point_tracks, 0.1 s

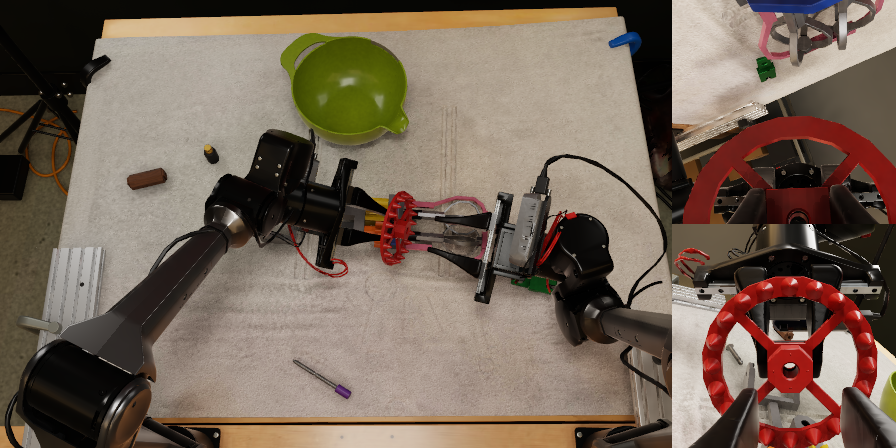R 137 16 860, -96 -22 16, 23 -97 2, 34. L 65 2 879, 91 22 35, 23 -97 3, 26. Camera 968, -7 -37 -93
0: (532.2, 256.7, 0.841)
1: (435.5, 256.0, 0.860)
2: (444.8, 215.7, 0.861)
10: (301.3, 204.7, 0.837)
11: (387.8, 209.1, 0.880)
12: (380.1, 242.2, 0.879)

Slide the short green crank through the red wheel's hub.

0: (533.9, 259.1, 0.840)
1: (437.0, 258.4, 0.859)
2: (446.3, 218.0, 0.861)
10: (301.2, 204.7, 0.837)
11: (385.7, 218.4, 0.879)
12: (382.3, 232.9, 0.879)
